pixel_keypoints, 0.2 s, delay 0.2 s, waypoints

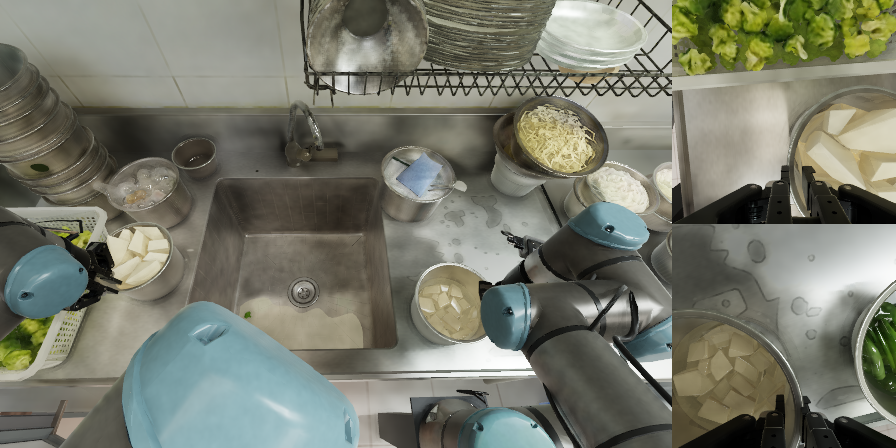R 332 190 647, -12 62 78, 94 31 -10, 15. L -466 128 630, -2 44 90, 8 -89 45, 15. Camera 746, 1 -52 -85

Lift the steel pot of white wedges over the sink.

R705580419658619431673626432 L248576559291590546285610552
